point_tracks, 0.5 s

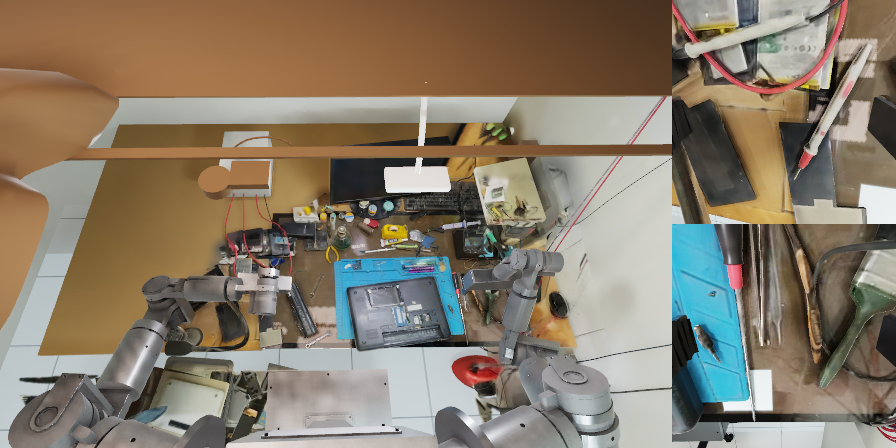R 504 237 1219, 0 47 88, 100 -3 2, 96. L -262 229 1210, -26 32 91, 96 11 24, 96. Camera 1269, 2 -46 -89
0: (492.4, 279.9, 1.113)
1: (462.4, 291.7, 1.218)
2: (494.9, 290.5, 1.220)
10: (263.8, 283.9, 1.101)
11: (277.8, 290.5, 1.224)
12: (244.2, 288.3, 1.196)

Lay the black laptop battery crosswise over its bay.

10: (288.9, 302.5, 1.109)
11: (298.7, 297.1, 1.240)
12: (266.3, 303.2, 1.202)
